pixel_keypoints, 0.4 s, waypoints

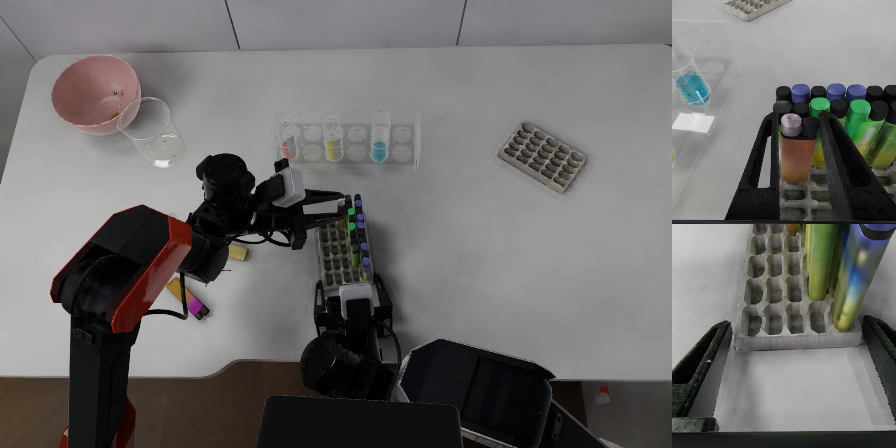R 19 92 891, -10 -70 70, 99 -11 2, 78. L 3 -25 873, 97 -10 21, 17 93 -33, 22. Camera 868, -4 -40 -92

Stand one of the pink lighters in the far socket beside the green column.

R522691500485595500540586500 L422486500505500499499451504
